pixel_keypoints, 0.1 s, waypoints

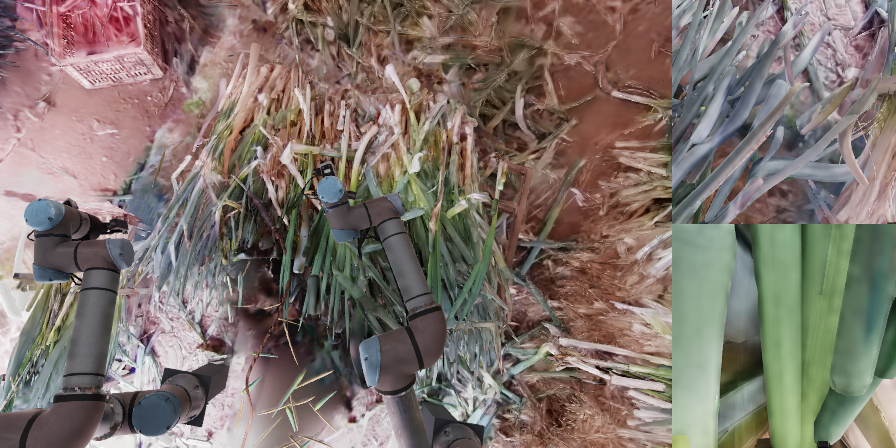R 6 -108 1530, 8 -4 100, -98 -19 7, 24. L -678 32 1312, 1 18 98, -97 26 -4, 87. Camera 1937, 0 -17 -99

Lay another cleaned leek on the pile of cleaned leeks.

R499449482505452484500450482 L254506500261522501293510500
